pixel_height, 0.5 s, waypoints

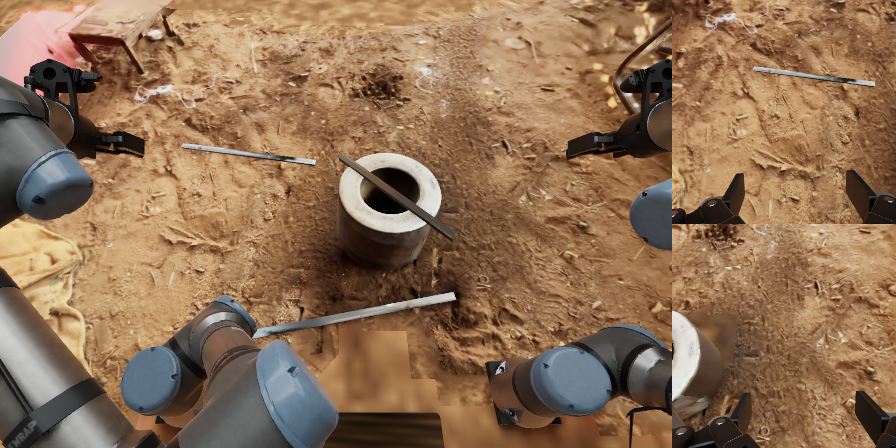R 493 511 472, 1 88 48, 100 -2 0, 88. L -427 490 466, -4 86 50, 100 3 2, 88. Camera 941, -1 85 52, 100 1 0

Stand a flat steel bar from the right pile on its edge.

L117141448495487488500
